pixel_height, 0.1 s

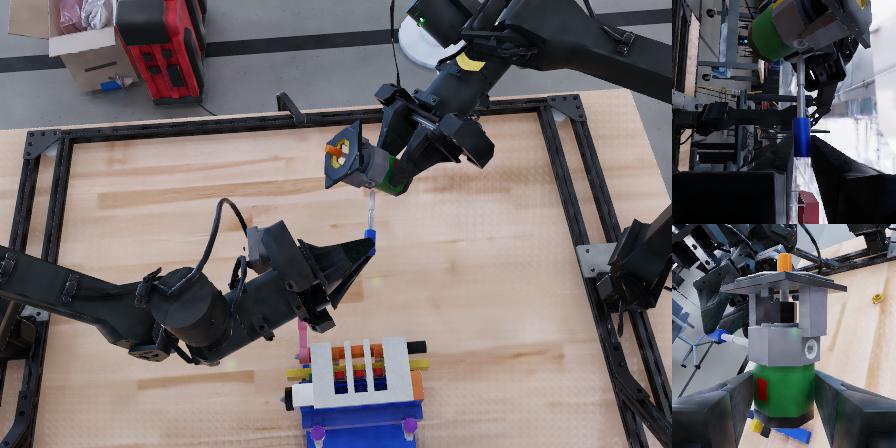R 54 594 356, -65 38 -66, -42 55 73, 40. L 24 582 250, 88 -10 47, -12 -99 1, 11. Camera 904, -1 90 44, 100 1 0

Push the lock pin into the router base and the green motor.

R388170310500500500460 L364251321502495499489
